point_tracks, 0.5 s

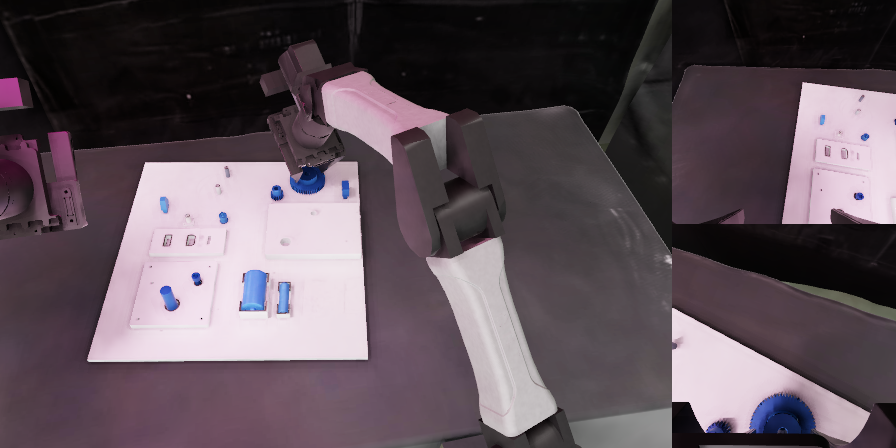R -46 -87 939, -25 19 95, 88 -36 30, 47. L -334 -4 630, -15 -14 98, 98 -14 13, 74. Camera 706, 1 -63 -77
0: (325.6, 151.1, 0.825)
1: (291.5, 179.5, 0.929)
2: (326.7, 166.5, 0.949)
10: (-2.1, 237.4, 0.512)
11: (88.2, 215.1, 0.636)
12: (2.2, 226.2, 0.624)

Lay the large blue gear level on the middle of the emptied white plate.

0: (324.6, 151.7, 0.829)
1: (290.7, 179.5, 0.933)
2: (325.7, 166.8, 0.953)
10: (-2.1, 237.3, 0.512)
11: (88.1, 215.0, 0.636)
12: (2.3, 226.0, 0.623)
